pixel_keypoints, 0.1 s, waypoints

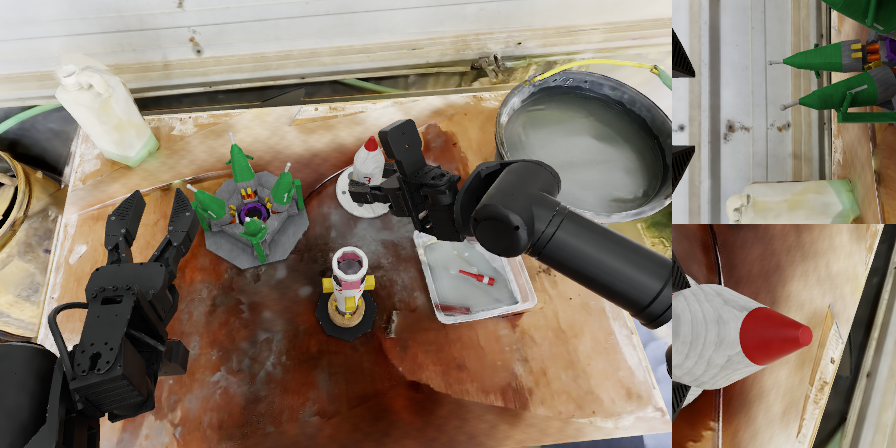R 60 -87 840, -41 -22 89, 82 -51 25, 55. L -233 -30 580, -7 -76 65, -100 6 -3, 48. Camera 761, 0 -44 -90

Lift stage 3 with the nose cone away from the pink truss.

R565446499510453496552415503 L304579500297468499353464500
